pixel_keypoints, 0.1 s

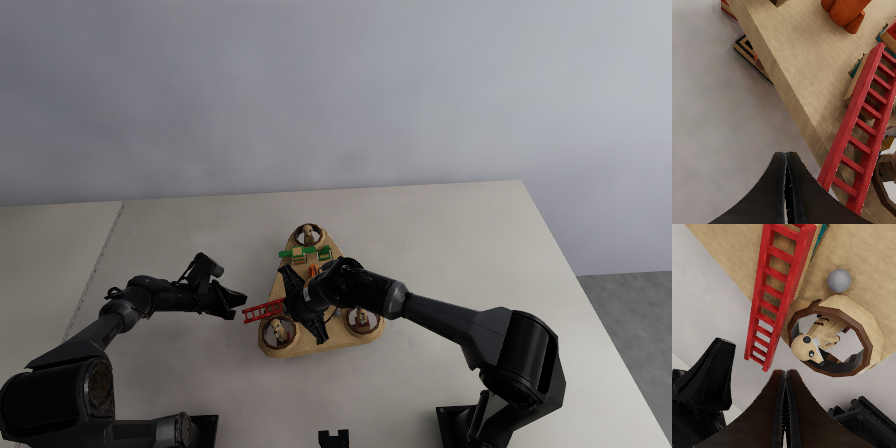R -97 179 727, -49 36 79, 48 87 -10, 0. L -223 175 813, 66 18 73, 68 28 -68, 0. Camera 887, -3 -62 -79

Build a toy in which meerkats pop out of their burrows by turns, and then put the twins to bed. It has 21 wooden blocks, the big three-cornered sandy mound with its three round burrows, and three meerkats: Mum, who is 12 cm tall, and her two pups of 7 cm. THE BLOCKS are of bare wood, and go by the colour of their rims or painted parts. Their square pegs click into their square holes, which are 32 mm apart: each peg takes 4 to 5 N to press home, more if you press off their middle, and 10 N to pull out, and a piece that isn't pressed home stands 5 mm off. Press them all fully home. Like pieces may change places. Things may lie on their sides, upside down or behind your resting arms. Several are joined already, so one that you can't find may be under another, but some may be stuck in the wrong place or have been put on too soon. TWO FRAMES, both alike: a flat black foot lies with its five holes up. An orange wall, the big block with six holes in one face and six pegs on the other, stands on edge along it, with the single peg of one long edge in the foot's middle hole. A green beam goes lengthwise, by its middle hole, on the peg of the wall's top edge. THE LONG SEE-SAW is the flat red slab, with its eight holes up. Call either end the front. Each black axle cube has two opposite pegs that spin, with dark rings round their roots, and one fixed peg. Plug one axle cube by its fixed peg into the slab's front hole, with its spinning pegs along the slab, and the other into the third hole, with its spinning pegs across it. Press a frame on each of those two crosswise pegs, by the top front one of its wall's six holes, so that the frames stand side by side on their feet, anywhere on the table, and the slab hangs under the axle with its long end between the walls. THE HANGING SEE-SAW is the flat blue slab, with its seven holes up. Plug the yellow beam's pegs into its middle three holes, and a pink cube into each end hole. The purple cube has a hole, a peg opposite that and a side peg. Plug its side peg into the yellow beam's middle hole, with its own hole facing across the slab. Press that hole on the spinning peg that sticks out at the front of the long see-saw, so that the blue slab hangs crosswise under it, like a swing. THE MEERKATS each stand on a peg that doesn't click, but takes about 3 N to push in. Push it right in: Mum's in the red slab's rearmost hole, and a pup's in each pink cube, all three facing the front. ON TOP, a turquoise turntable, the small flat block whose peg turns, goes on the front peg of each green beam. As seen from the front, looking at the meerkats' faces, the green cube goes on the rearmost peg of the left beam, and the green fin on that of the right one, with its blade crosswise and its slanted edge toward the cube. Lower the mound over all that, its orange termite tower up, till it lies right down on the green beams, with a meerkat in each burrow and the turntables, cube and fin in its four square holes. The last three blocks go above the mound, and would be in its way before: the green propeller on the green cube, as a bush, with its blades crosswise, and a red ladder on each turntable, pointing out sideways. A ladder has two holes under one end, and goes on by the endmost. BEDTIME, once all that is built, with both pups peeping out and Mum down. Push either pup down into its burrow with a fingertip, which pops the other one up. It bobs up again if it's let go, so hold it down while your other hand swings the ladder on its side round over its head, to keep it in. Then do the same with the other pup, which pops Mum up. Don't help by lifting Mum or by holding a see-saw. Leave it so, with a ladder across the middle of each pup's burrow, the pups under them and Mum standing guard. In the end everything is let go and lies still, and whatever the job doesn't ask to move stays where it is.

R477613508450621507454633507 L356611502407615501403610501
